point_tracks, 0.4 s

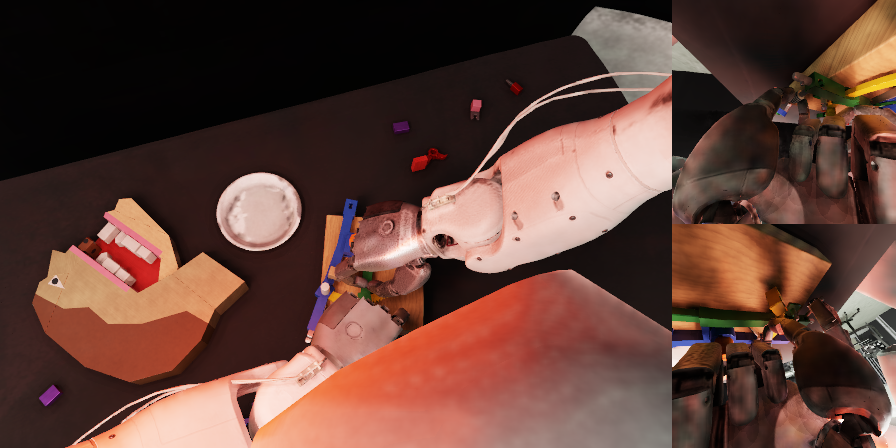R 42 92 759, -14 56 82, 85 50 -20, 0, tips -43 -90 188, -43 -95 190, -28 -77 96, -8 -81 89, 9 -88 81. L 76 159 745, 31 16 94, 26 -96 8, 10, tips -49 83 191, -47 101 191, -29 79 95, -10 81 92, 9 87 82. Camera 801, 0 -37 -93
0: (383.0, 244.1, 0.661)
1: (359.3, 284.7, 0.761)
2: (371.3, 292.0, 0.757)
3: (-0.043, -0.090, 0.188)
4: (-0.043, -0.095, 0.190)
5: (-0.028, -0.077, 0.096)
6: (-0.008, -0.081, 0.089)
7: (0.009, -0.088, 0.081)
10: (369.2, 341.1, 0.633)
11: (393.1, 326.7, 0.746)
12: (387.8, 347.3, 0.744)
13: (-0.049, 0.083, 0.191)
14: (-0.047, 0.101, 0.191)
15: (-0.029, 0.079, 0.095)
16: (-0.010, 0.081, 0.092)
17: (0.009, 0.087, 0.082)

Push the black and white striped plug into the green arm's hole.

0: (382.9, 244.2, 0.660)
1: (359.2, 284.8, 0.761)
2: (371.2, 292.1, 0.757)
10: (365.9, 340.4, 0.632)
11: (389.4, 330.7, 0.745)
12: (385.1, 344.4, 0.743)
